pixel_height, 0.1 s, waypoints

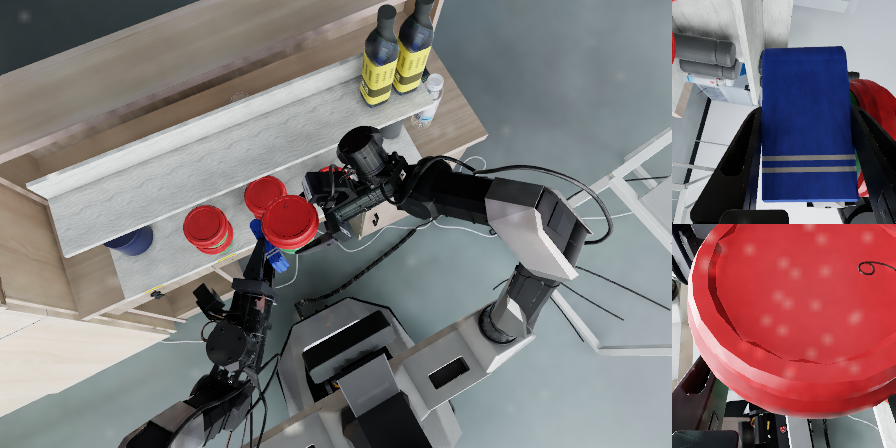R -66 710 204, -85 38 -36, -32 16 93, 75. L -120 725 167, 14 8 99, -15 -98 10, 49. Camera 1117, 0 96 29, 100 0 0

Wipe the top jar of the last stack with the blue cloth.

R297230407500499500483 L284260397499466506483
